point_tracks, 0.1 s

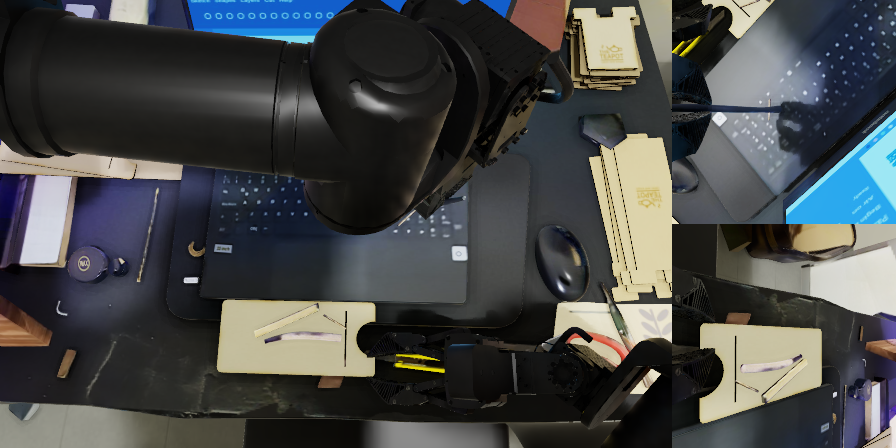R 51 187 652, -75 16 64, 3 -96 27, 25. L 113 -28 558, 10 33 94, 74 -66 15, 8. Camera 716, -6 -27 -96
0: (459.1, 369.9, 0.575)
1: (375.2, 385.1, 0.646)
2: (375.5, 349.5, 0.658)
10: (449.0, 149.2, 0.446)
11: (445.9, 191.2, 0.560)
12: (428.4, 207.3, 0.556)

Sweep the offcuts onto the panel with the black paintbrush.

0: (472.5, 373.9, 0.574)
1: (386.7, 386.3, 0.645)
2: (386.7, 355.5, 0.656)
10: (449.8, 153.5, 0.453)
11: (445.2, 195.5, 0.568)
12: (431.2, 208.5, 0.564)
